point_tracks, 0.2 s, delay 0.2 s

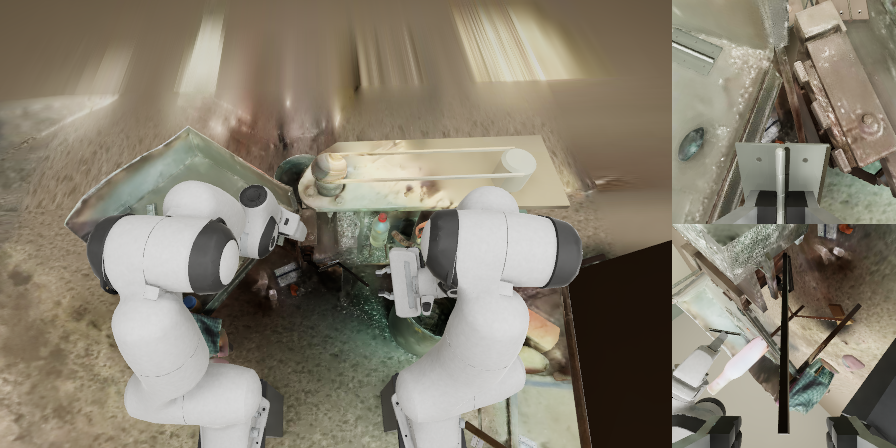R 129 169 1082, -94 7 32, 15 96 24, 45. L -183 26 1184, 6 34 94, 95 26 -16, 5. Camera 1143, 0 -50 -86
0: (423.5, 282.2, 1.043)
1: (379.5, 272.5, 1.074)
2: (382.3, 293.3, 1.089)
10: (268.8, 218.9, 1.071)
11: (281.4, 233.3, 1.182)
12: (274.0, 231.2, 1.186)

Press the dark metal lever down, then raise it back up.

0: (423.6, 282.1, 1.043)
1: (379.6, 272.4, 1.074)
2: (382.4, 293.3, 1.090)
10: (287.8, 236.2, 1.067)
11: (299.3, 242.4, 1.183)
12: (293.2, 240.8, 1.186)
